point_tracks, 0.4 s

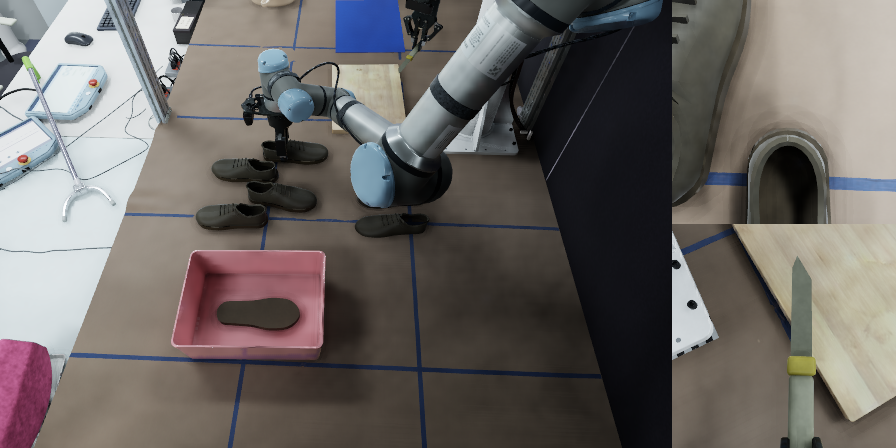R 277 -604 1552, -12 74 67, -87 -40 29, 17. L -155 -226 1377, 0 57 82, 0 -82 57, 87. Camera 1031, -1 -57 -82
0: (426.2, 9.5, 1.472)
1: (422.4, 48.1, 1.547)
2: (412.3, 44.9, 1.557)
10: (280.6, 118.8, 1.278)
11: (285.8, 136.4, 1.407)
12: (283.6, 162.3, 1.346)

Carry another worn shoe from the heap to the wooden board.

0: (426.2, 9.5, 1.472)
1: (420.1, 47.4, 1.549)
2: (414.6, 45.6, 1.555)
10: (281.6, 124.0, 1.294)
11: (286.7, 140.9, 1.423)
12: (284.5, 166.7, 1.362)
